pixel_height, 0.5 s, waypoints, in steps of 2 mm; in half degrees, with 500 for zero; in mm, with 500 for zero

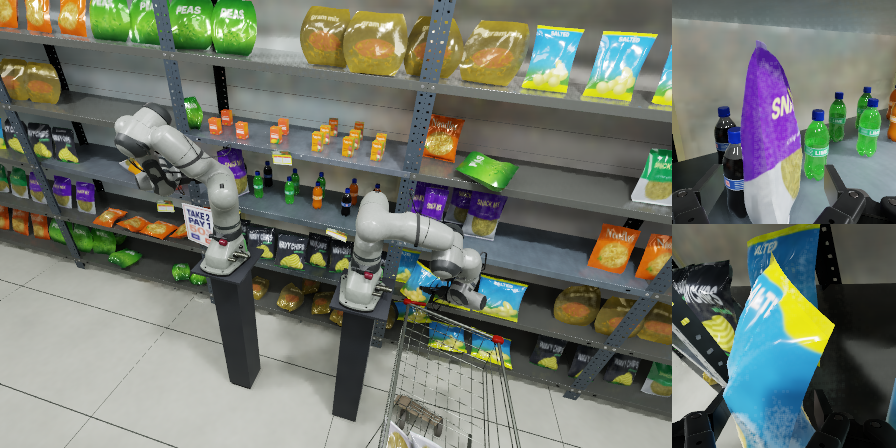R 571 1310 1375, -53 44 73, 85 36 40, 70. L -622 847 1675, 73 14 67, 68 0 -73, 83. Camera 1415, 4 56 83, 100 -6 0

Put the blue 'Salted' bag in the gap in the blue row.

R425288051500500499509 L209174284500500500501
